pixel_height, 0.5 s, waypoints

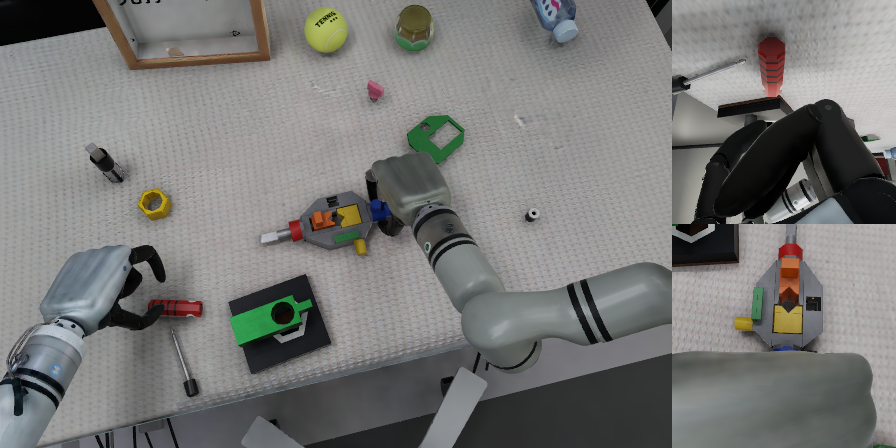R 65 756 276, -47 87 -14, -29 0 96, 28, tips -16 97 109, -33 122 134, -29 87 77, -41 86 60, -60 81 54. L -219 703 148, 72 69 3, -2 -2 100, 29, tips 17 94 112, 42 117 138, 36 84 80, 49 85 63, 64 81 53. Camera 770, 0 95 32, 100 0 0

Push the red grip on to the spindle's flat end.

R379213013500500500472t500500500i500499500 L150303048497505504508t500500500i500500500l500500500
